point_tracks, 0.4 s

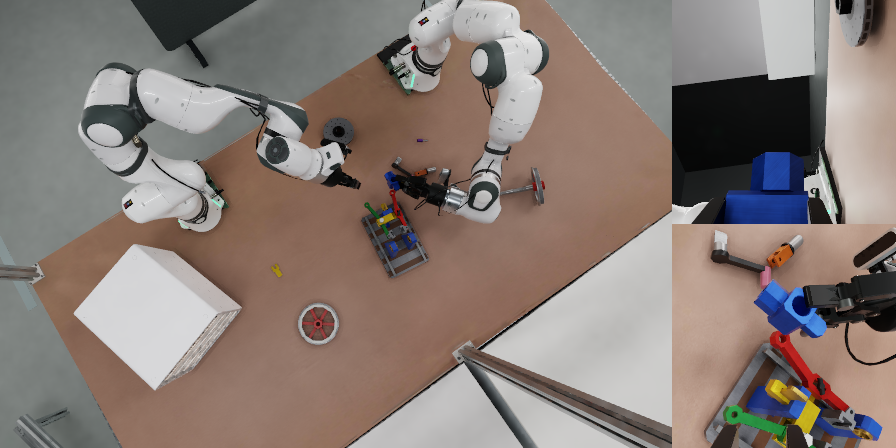R 56 -128 1219, 58 14 80, 74 32 -59, 27. L 220 -152 1351, -93 -34 15, 4 32 95, 44. Camera 1466, -1 -18 -98
0: (331.6, 174.9, 1.123)
1: (348.1, 182.2, 1.233)
2: (359.2, 186.0, 1.205)
10: (430.2, 192.5, 1.333)
11: (396.7, 185.0, 1.381)
12: (398.8, 177.4, 1.321)

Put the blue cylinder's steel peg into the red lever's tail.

0: (331.1, 174.1, 1.118)
1: (348.0, 181.9, 1.228)
2: (359.1, 185.6, 1.200)
10: (427.3, 194.6, 1.350)
11: (395.1, 183.6, 1.373)
12: (396.0, 181.7, 1.350)
